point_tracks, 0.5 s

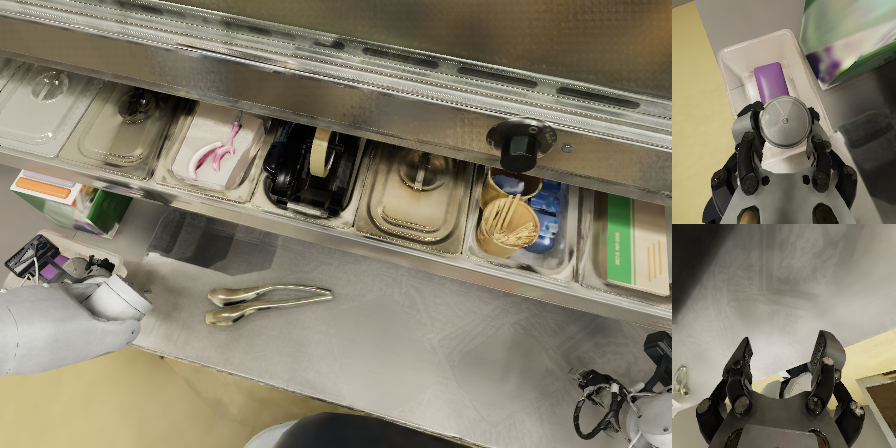R 422 279 716, 10 12 99, 63 76 -16, 84. L -484 95 824, -63 -16 76, 60 -72 34, 51. Camera 864, 0 -42 -91
0: (634.0, 415.7, 0.598)
1: (569.7, 367.4, 0.725)
2: (615.2, 419.2, 0.708)
10: (93.6, 291.9, 0.732)
11: (95.5, 260.2, 0.836)
12: (65.7, 288.6, 0.812)

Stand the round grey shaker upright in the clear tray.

0: (633.8, 415.8, 0.598)
1: (569.4, 367.3, 0.725)
2: (615.1, 419.4, 0.708)
10: (99.8, 295.4, 0.751)
11: (105.3, 259.7, 0.858)
12: (67.6, 296.3, 0.827)
